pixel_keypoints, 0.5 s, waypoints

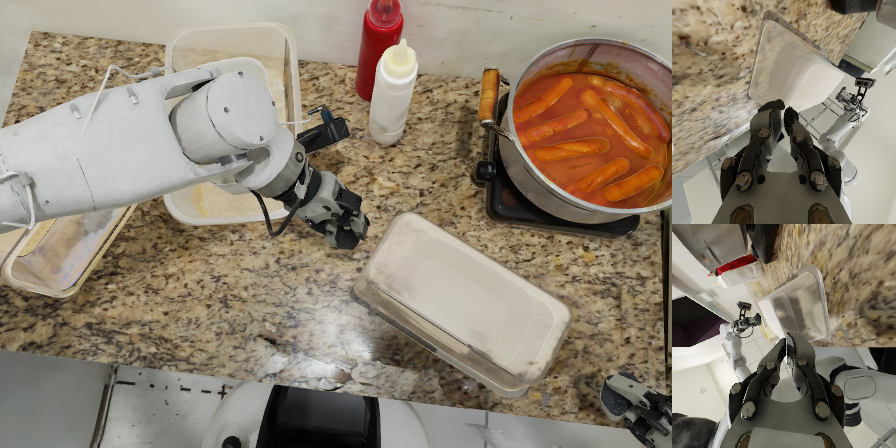R 351 200 626, -56 -57 61, 11 67 73, 0. L 32 9 667, 62 47 63, 76 -18 -62, 0. Camera 771, 0 -24 -97

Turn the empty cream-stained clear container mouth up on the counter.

R862853503776730502771740501 L469443505534509503522514503
